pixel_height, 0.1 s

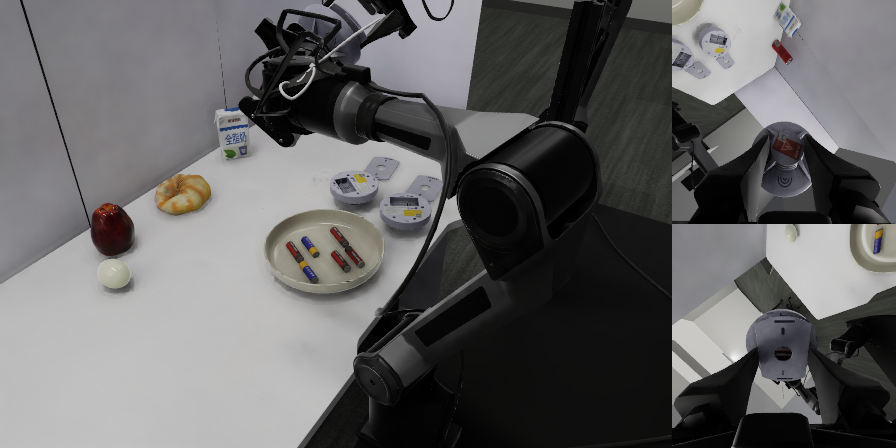R 10 246 766, -63 42 -65, 67 72 -18, 60. L -32 274 725, 5 20 98, -75 -64 17, 41. Camera 651, 0 60 80, 100 1 0

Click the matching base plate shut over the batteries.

R340027404499502500485 L313057377500500500478
